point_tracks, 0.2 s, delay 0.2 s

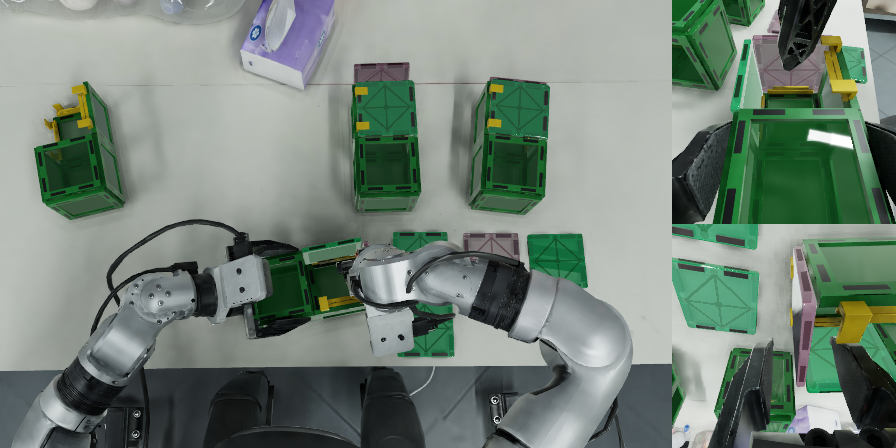R 42 55 796, -6 0 100, -98 19 -6, 37. L -49 74 786, 87 -5 49, 19 96 -22, 81. Camera 860, 0 -24 -97
0: (383.5, 276.2, 0.676)
1: (393.2, 264.0, 0.798)
2: (347.5, 273.2, 0.794)
10: (199.7, 296.1, 0.726)
11: (303.3, 326.8, 0.774)
12: (288.9, 245.1, 0.797)

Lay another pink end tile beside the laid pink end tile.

0: (383.5, 275.5, 0.677)
1: (378.8, 266.4, 0.797)
2: (362.9, 269.6, 0.796)
10: (195.6, 296.6, 0.733)
11: (296.8, 319.3, 0.786)
12: (282.5, 251.4, 0.807)
